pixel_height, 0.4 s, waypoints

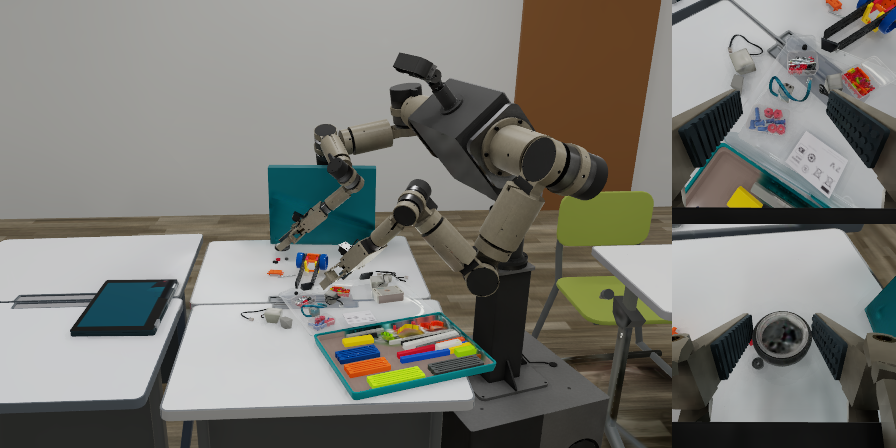R -174 787 1971, -75 66 4, 5 0 100, 49. L -8 708 1519, -53 73 44, 64 0 77, 67. Camera 833, 0 34 94, 100 0 0

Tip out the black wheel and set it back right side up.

R284246035501507502490 L333281125500500500499
